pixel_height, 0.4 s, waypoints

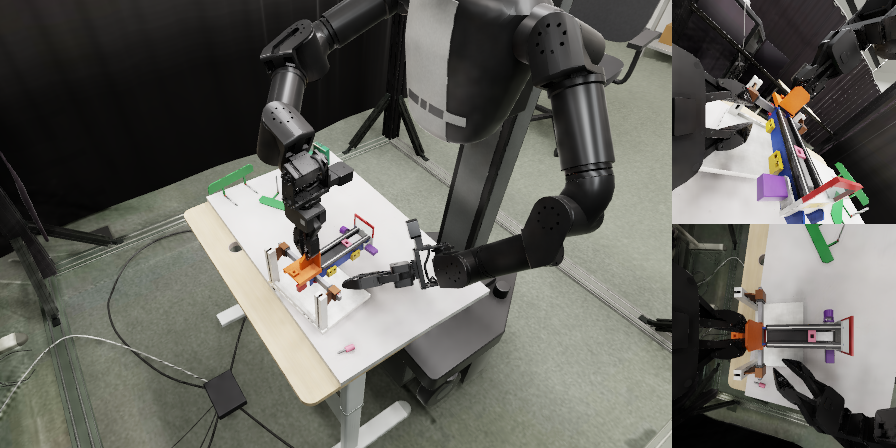R -70 792 701, -2 100 -3, 68 -1 -73, 8. L 27 874 678, -98 18 -8, 7 69 72, 32. Camera 964, 0 70 72, 100 0 0

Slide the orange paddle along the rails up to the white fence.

R308258163500500500492 L347284090500500500501
